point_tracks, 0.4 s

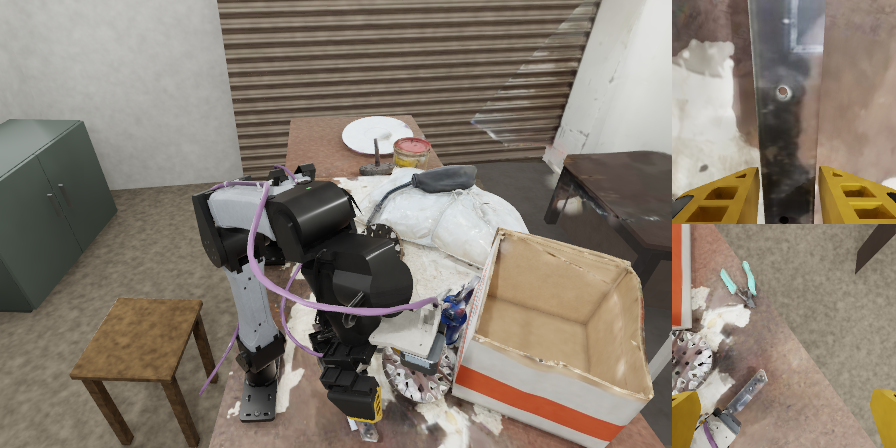R 68 196 523, 44 83 34, -45 53 -72, 92. L 9 301 843, 8 91 41, -94 20 -28, 29. Camera 798, 0 -81 -59
0: (348.8, 306.0, 0.482)
1: (403.4, 345.1, 0.563)
2: (372.3, 415.7, 0.483)
10: (335.8, 322.5, 0.795)
11: (329.1, 373.5, 0.837)
12: (351.2, 366.3, 0.850)

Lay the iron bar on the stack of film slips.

0: (348.8, 306.1, 0.482)
1: (403.5, 344.9, 0.563)
2: (372.2, 416.1, 0.482)
10: (336.7, 335.3, 0.814)
11: (335.0, 379.2, 0.867)
12: (343.8, 376.3, 0.873)
